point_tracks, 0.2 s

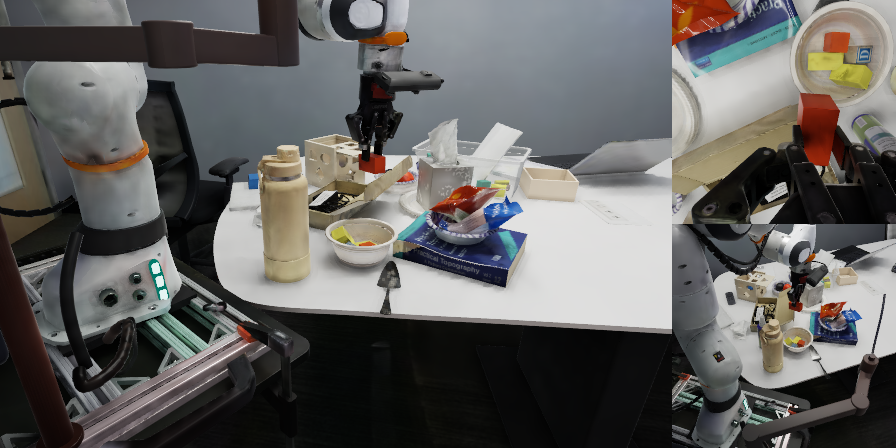R 78 -150 915, -5 90 43, -83 20 -52, 29. Camera 442, 0 -92 -40
0: (377.1, 96.9, 0.863)
1: (380.8, 153.0, 0.928)
2: (362.9, 155.6, 0.902)

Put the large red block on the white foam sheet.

0: (363.2, 97.4, 0.887)
1: (361.7, 152.5, 0.946)
2: (354.2, 153.5, 0.936)
